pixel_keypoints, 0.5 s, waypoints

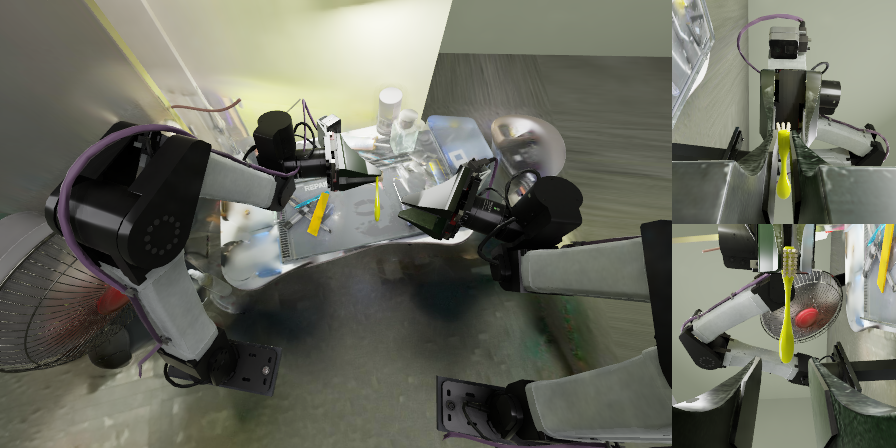R 126 -31 462, -88 -39 28, 5 52 85, 38. L 72 -97 508, 100 -7 3, -1 -52 -85, 9. Camera 564, -8 -44 -90

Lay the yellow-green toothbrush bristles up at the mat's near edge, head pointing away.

R643511495575457496570483488 L477429485541418488541428473
